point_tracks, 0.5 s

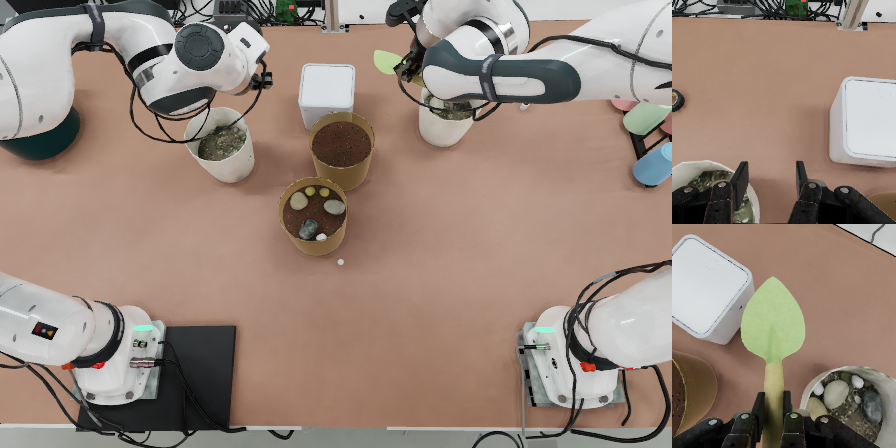R 178 -350 940, -8 7 99, 85 -51 11, 19. L -205 -323 948, 1 -16 99, 100 -4 -1, 45. Camera 1016, -3 -35 -94
0: (427.9, 49.0, 0.821)
1: (405.0, 78.6, 0.938)
2: (418.9, 70.7, 0.942)
10: (236.3, 77.2, 0.830)
11: (262.8, 86.8, 0.948)
12: (235.6, 87.9, 0.948)

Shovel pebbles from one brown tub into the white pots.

0: (344.0, 67.8, 0.888)
1: (338.9, 77.0, 1.006)
2: (346.8, 76.0, 1.005)
10: (236.3, 77.1, 0.830)
11: (262.8, 86.8, 0.948)
12: (235.6, 87.9, 0.949)
